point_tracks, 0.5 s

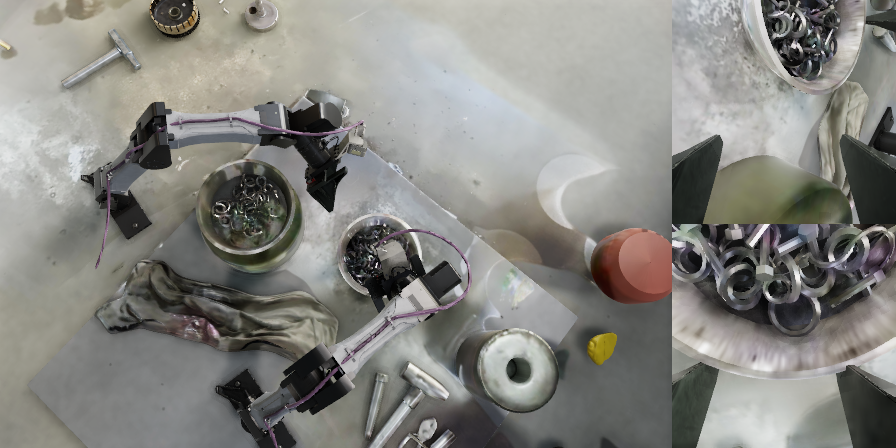R 146 166 1175, -18 -13 98, 90 -43 11, 87. L -11 -66 1162, 58 69 43, -1 54 -84, 87. Camera 1242, 1 -23 -97
0: (413.3, 307.8, 1.058)
1: (376.9, 303.0, 1.169)
2: (416.2, 283.1, 1.181)
10: (300.7, 158.3, 1.110)
11: (330.9, 207.7, 1.117)
12: (331.6, 185.7, 1.207)

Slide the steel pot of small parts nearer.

0: (391.1, 276.4, 1.080)
1: (355.0, 277.7, 1.186)
2: (390.0, 252.4, 1.202)
10: (300.8, 158.1, 1.109)
11: (331.1, 207.5, 1.116)
12: (331.9, 185.5, 1.206)
